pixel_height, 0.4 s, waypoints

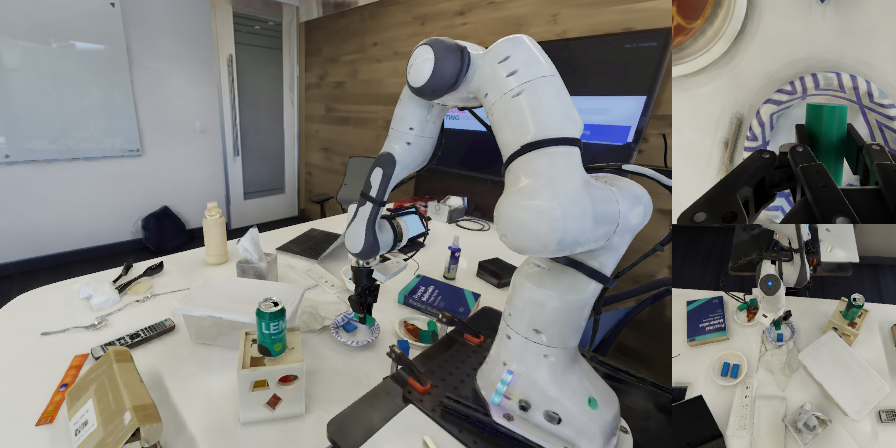R 112 579 813, 9 98 -15, -61 -7 -79, 29. Camera 650, 1 34 94, 100 -4 0

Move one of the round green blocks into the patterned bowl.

R351326056500518490471
